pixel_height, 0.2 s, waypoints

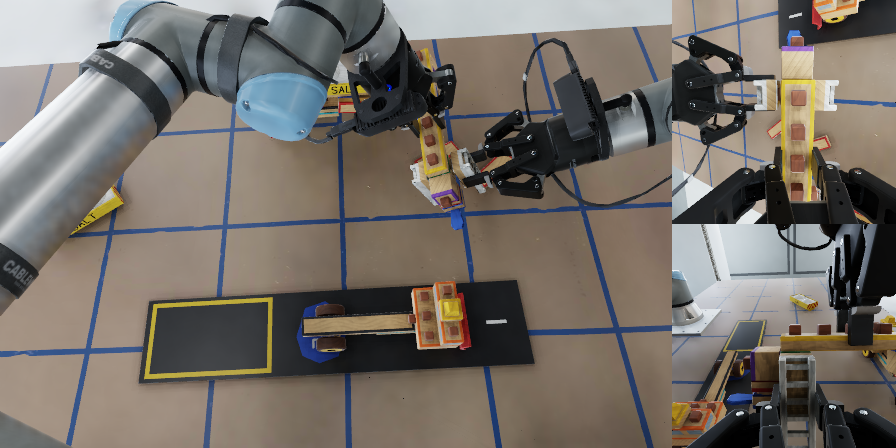R 167 571 329, -89 46 -5, -5 1 100, 32. L 106 538 390, 49 87 1, -87 49 -3, 32. Camera 807, -5 92 40, 100 6 0

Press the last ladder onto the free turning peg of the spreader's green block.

R468171235500500500468 L428124269500500500469
